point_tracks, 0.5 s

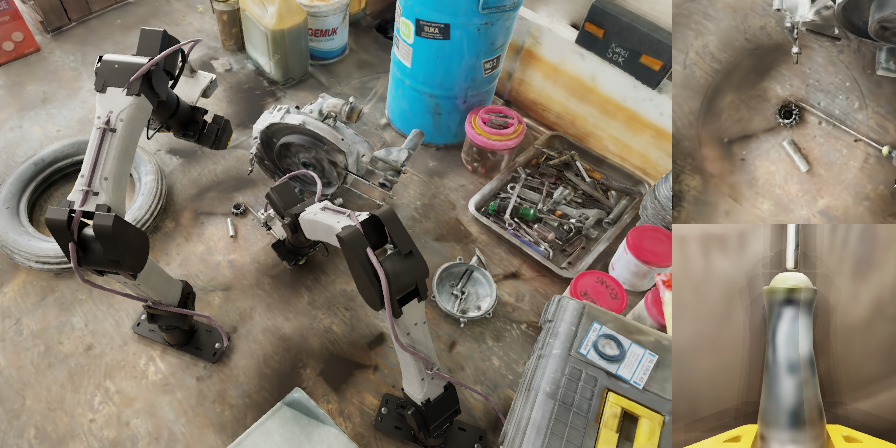R -95 66 1151, -17 32 93, 73 -60 34, 20. L -264 -175 963, 17 17 97, 93 30 -22, 94. Camera 983, 0 -59 -80
0: (300.2, 237.2, 1.040)
1: (287.9, 258.3, 1.144)
2: (301.2, 247.5, 1.158)
10: (167.5, 108.6, 0.847)
11: (224.9, 140.7, 0.951)
12: (173.1, 125.4, 0.976)

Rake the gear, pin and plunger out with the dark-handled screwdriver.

0: (341.8, 279.1, 0.959)
1: (330.9, 293.1, 1.070)
2: (339.6, 289.7, 1.074)
